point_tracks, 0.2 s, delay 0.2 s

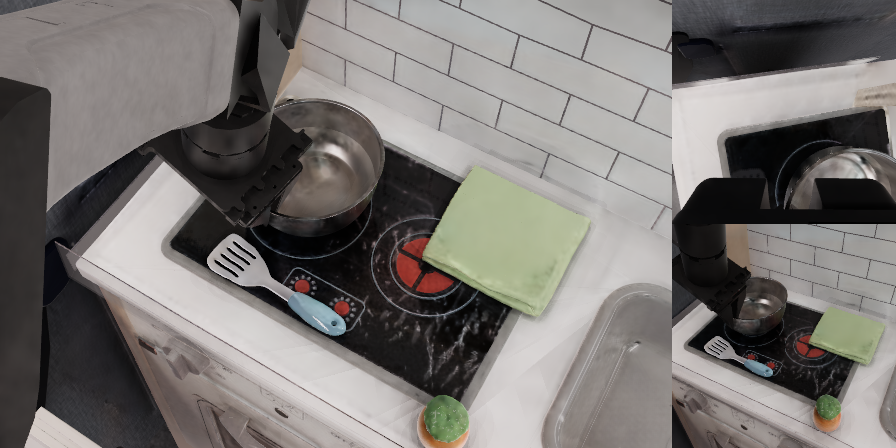R -55 -8 665, -14 22 97, 65 -72 26, 5. Camera 610, 0 -53 -85
0: (276.3, 169.8, 0.549)
1: (254.3, 224.9, 0.662)
2: (275.6, 202.2, 0.668)

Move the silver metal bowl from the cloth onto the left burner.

0: (276.4, 180.5, 0.557)
1: (242.6, 247.9, 0.665)
2: (287.2, 201.2, 0.679)
